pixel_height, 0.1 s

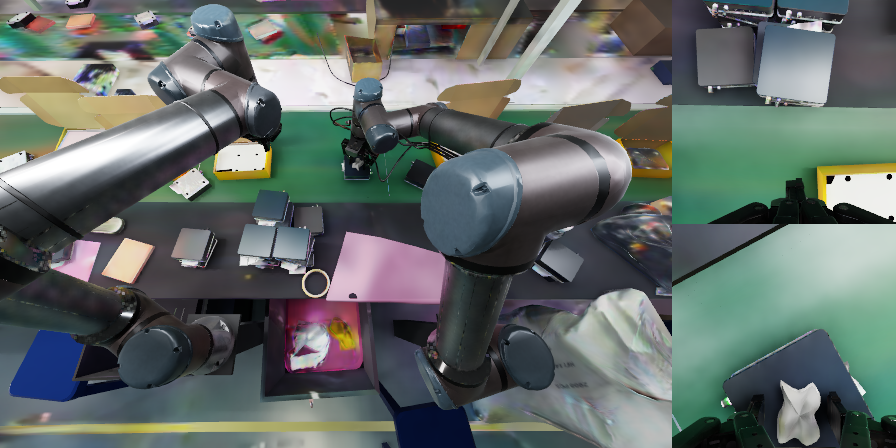R 83 719 544, 0 100 -1, -89 0 46, 54. L -214 537 473, 0 100 0, -100 0 -1, 0. Camera 753, 0 93 37, 100 0 0

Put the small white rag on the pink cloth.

R358163036500500500501 L267146216
